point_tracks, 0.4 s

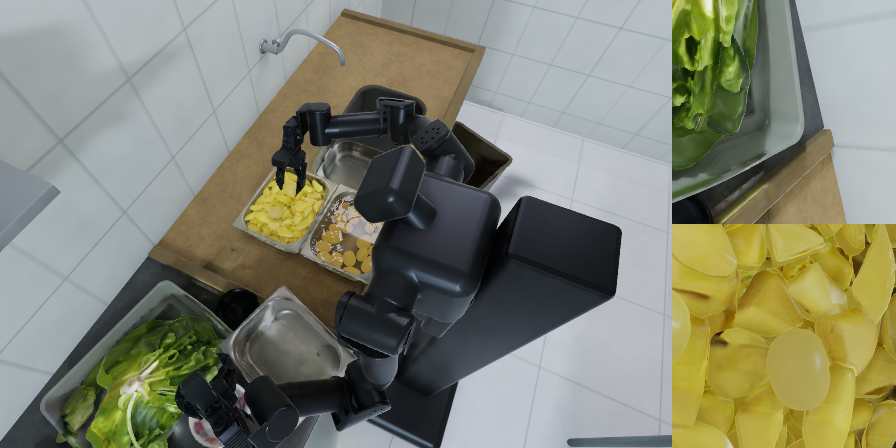R -169 -128 1406, -13 75 65, -94 -30 15, 55. L -351 370 987, -55 -25 80, 75 -57 34, 103. Camera 1281, 0 -50 -86
0: (291.9, 161.3, 1.327)
1: (299.5, 192.1, 1.400)
2: (280.5, 186.3, 1.411)
10: (213.4, 395.9, 0.891)
11: (220.1, 351.3, 1.007)
12: (178.6, 384.7, 0.966)

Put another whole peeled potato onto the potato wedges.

0: (290.8, 160.8, 1.333)
1: (296.2, 192.0, 1.403)
2: (279.7, 185.2, 1.417)
